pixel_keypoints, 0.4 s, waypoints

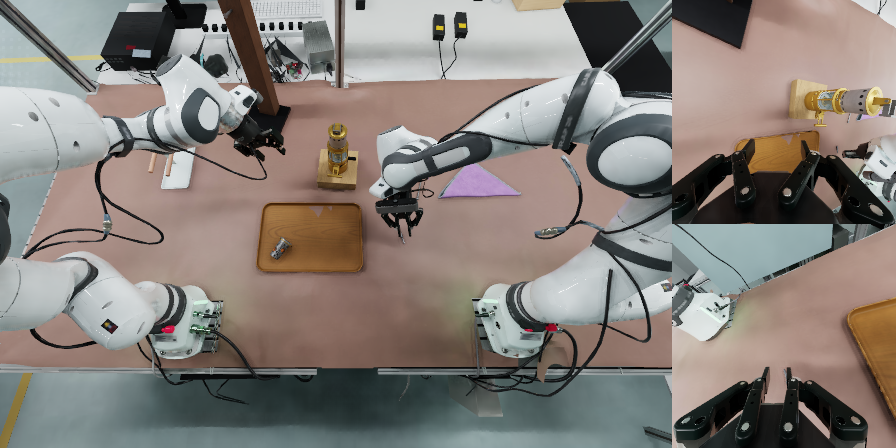R 236 29 914, 24 82 52, -94 6 34, 29. L -198 -217 842, 42 31 85, 91 -16 -38, 75. Camera 935, -1 -35 -94

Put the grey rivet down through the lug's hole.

R568465492575506515564508502 L412364499452391497425405502
